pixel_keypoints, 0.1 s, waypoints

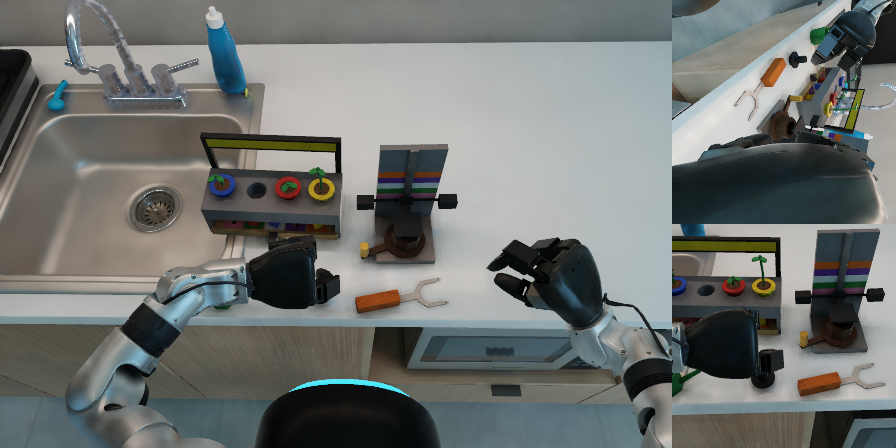R 218 65 654, -78 3 63, -48 -66 -57, 23, tips -43 69 120, -38 99 115, -61 44 48. L -44 71 726, 15 7 99, 94 29 -16, 28, tips 39 70 122, 40 104 117, 60 45 47. Camera 722, -2 -51 -86

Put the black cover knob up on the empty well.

R757577499665586501654554497t500501500i501499500 L456590501495591497464573501t500499500i501502500
